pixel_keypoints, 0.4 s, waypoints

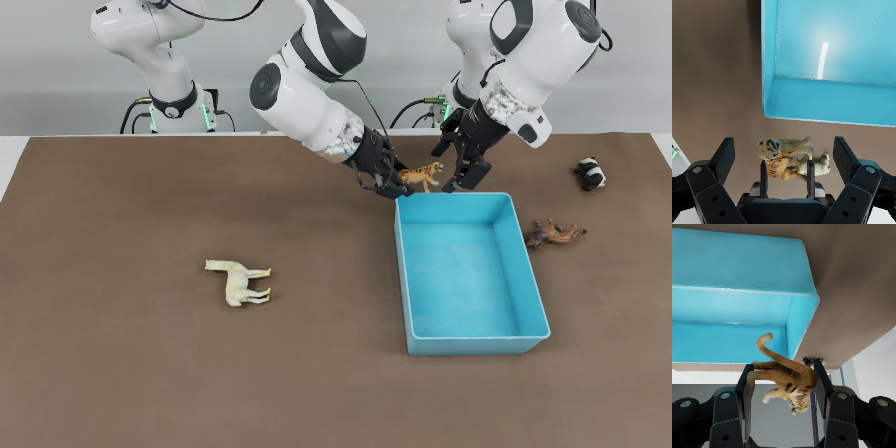R 132 -82 921, 68 35 64, -12 -82 57, 52. L 196 -96 921, -43 55 72, 11 82 -56, 88. Camera 888, 3 -58 -81

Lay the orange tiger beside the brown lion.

R529394500571445513567426488 L637368505604465503589400502
